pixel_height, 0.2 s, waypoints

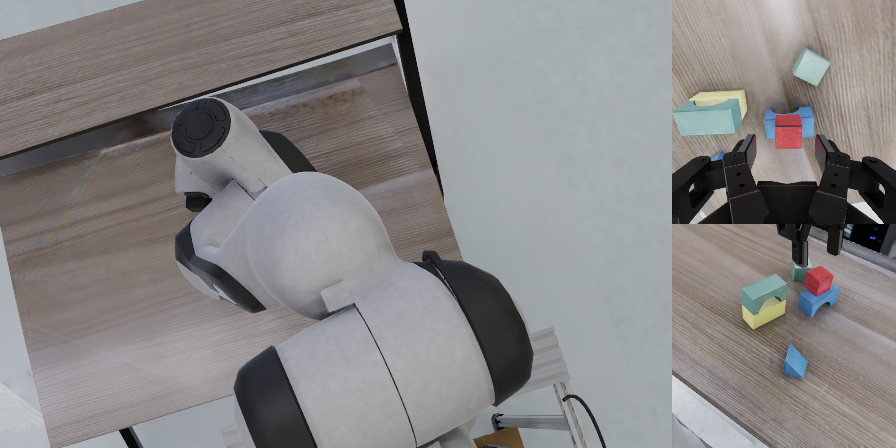R -76 1269 292, 20 98 -2, 3 1 100, 53. Camera 1364, 0 98 20, 100 0 0

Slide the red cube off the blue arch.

R284200094501501500501
